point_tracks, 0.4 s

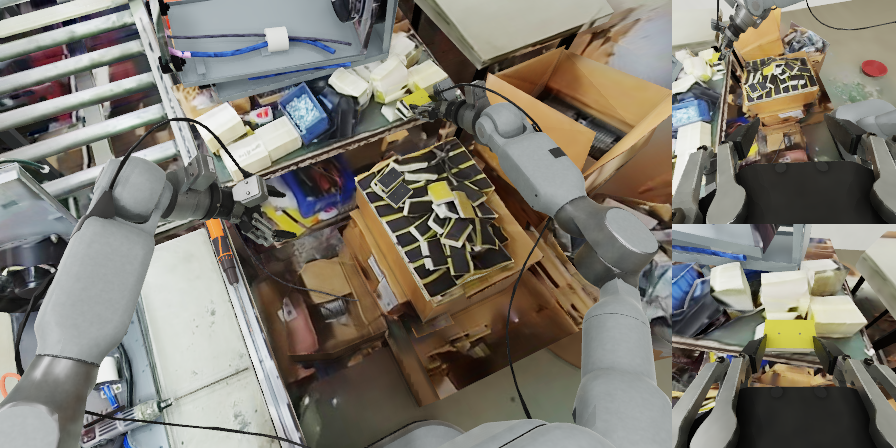R 230 -334 1203, -42 -38 82, 85 -47 23, 63. L -90 -16 852, 68 13 72, 28 87 -42, 85. Camera 1012, 0 -44 -90
0: (447.4, 109.3, 1.104)
1: (407.3, 108.4, 1.194)
2: (431.9, 96.1, 1.213)
10: (237.6, 206.1, 0.765)
11: (296.0, 239.8, 0.830)
12: (283.3, 193.3, 0.874)

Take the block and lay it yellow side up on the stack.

0: (444.8, 107.0, 1.114)
1: (407.0, 105.4, 1.205)
2: (428.4, 94.9, 1.221)
10: (237.4, 206.0, 0.765)
11: (295.9, 239.8, 0.830)
12: (283.1, 193.2, 0.874)
